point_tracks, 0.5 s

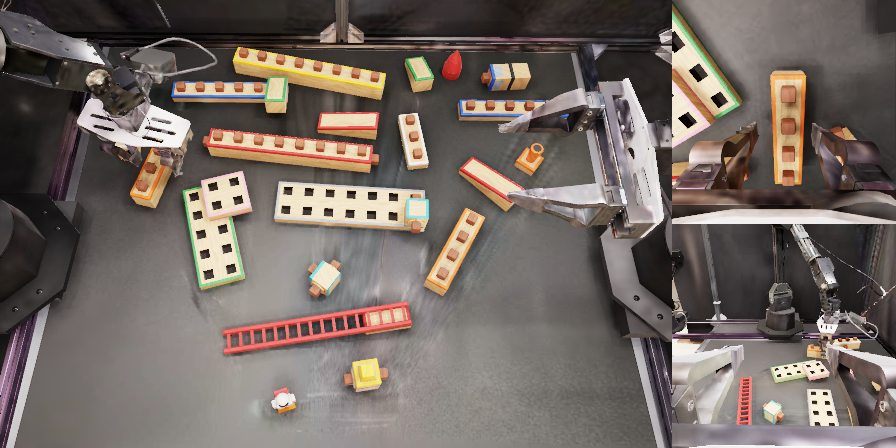R 169 -60 499, -100 0 5, 2 -91 41, 68. L -271 -90 805, 1 41 91, -97 -23 12, 54. Camera 729, 0 -41 -91
0: (646.9, 159.5, 0.493)
1: (521.5, 202.6, 0.481)
2: (510.3, 121.3, 0.517)
10: (127.6, 117.7, 0.695)
11: (134.4, 159.1, 0.809)
12: (179.7, 169.9, 0.800)

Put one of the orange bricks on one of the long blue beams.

0: (646.9, 159.6, 0.493)
1: (521.5, 202.6, 0.481)
2: (510.3, 121.3, 0.517)
10: (125.8, 123.6, 0.701)
11: (131.4, 164.9, 0.813)
12: (175.9, 175.9, 0.806)
